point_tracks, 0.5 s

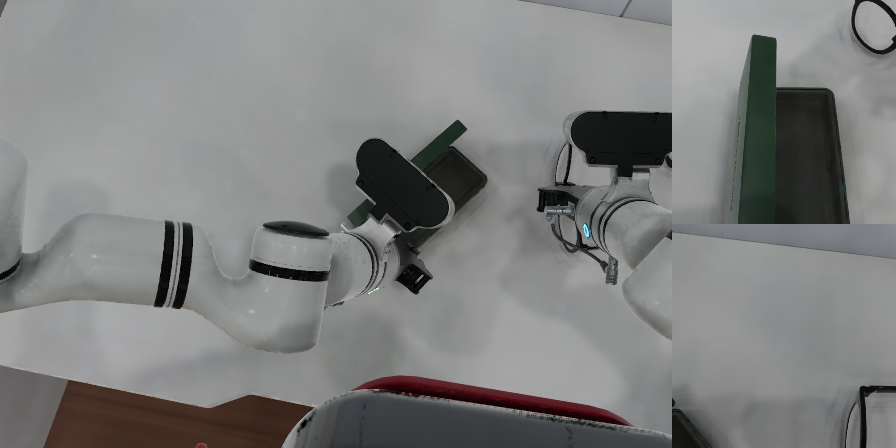R 264 -38 831, 2 -21 98, 100 0 -2, 4. L 81 34 817, 35 -1 94, 68 69 -25, 3. Camera 812, 0 -35 -94
0: (599.9, 211.6, 0.714)
1: (554.4, 191.3, 0.832)
2: (575.7, 191.4, 0.831)
10: (375.9, 259.4, 0.704)
11: (414.8, 260.7, 0.814)
12: (400.7, 246.9, 0.820)

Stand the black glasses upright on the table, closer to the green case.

0: (601.0, 211.5, 0.714)
1: (557.5, 191.2, 0.832)
2: (574.9, 191.3, 0.831)
10: (321.9, 224.2, 0.713)
11: (366.9, 228.9, 0.823)
12: (354.7, 217.2, 0.828)
